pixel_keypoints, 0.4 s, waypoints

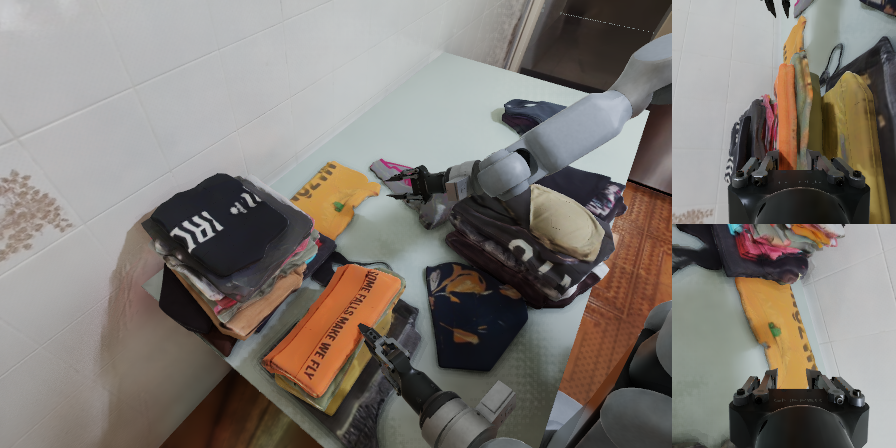R 137 -94 945, -71 1 71, -25 -94 -24, 36. L 51 193 639, -52 -38 77, 28 77 57, 34. Camera 755, 0 -66 -75

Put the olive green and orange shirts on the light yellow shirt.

R570479534537490536531467530 L580764555536697532534688564
